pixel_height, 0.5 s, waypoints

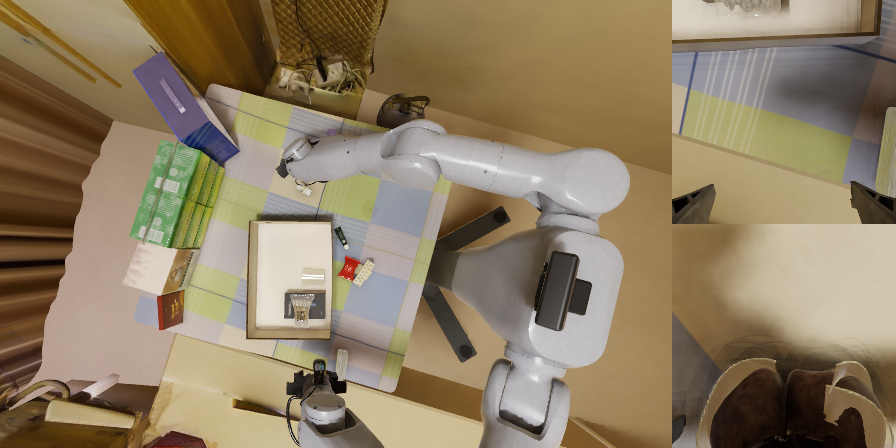R -140 1112 288, -25 93 26, -72 0 -69, 81. L -62 942 -330, -17 98 5, 98 17 -3, 53. Camera 1134, 0 100 7, 100 0 0

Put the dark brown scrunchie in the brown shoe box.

R293158024500500500497 L314377192500499500501
